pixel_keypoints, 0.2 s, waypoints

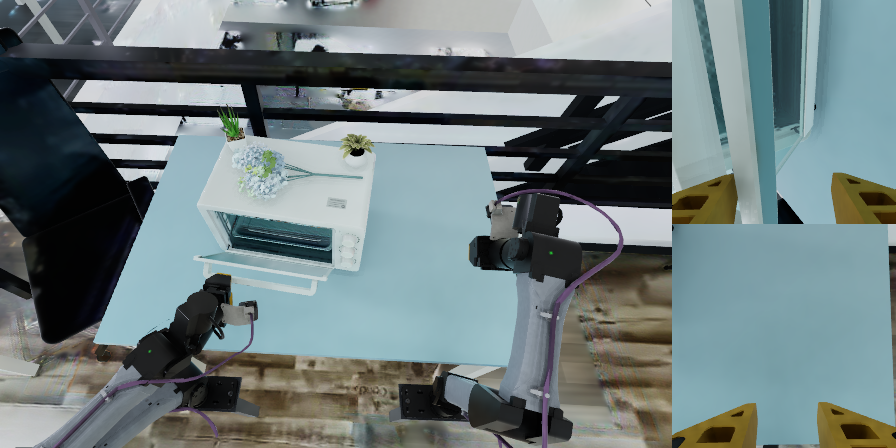R 324 62 750, 1 6 100, 100 5 -2, 26. L -265 155 843, 14 -44 89, -10 89 46, 45. Camera 979, 1 -53 -85

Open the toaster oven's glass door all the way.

R675545500638541500656543500 L372652523394616518393589524
